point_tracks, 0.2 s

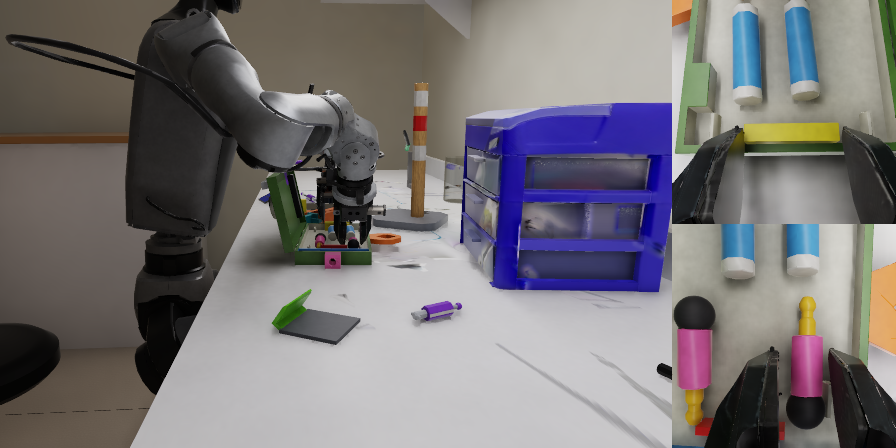R 25 24 770, -1 74 67, 100 1 0, 22. L 2 -12 891, -2 83 -56, -100 0 3, 44. Camera 208, 0 -98 -21
0: (354.2, 177.1, 0.690)
1: (338.3, 239.2, 0.770)
2: (365.4, 239.4, 0.770)
10: (338.2, 166.3, 0.958)
11: (319.5, 217.4, 0.892)
12: (355.0, 217.4, 0.890)

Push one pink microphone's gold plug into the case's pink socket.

0: (354.2, 177.1, 0.690)
1: (345.4, 239.2, 0.770)
2: (358.3, 239.2, 0.770)
10: (337.6, 167.3, 0.958)
11: (330.4, 218.4, 0.891)
12: (341.5, 218.6, 0.891)
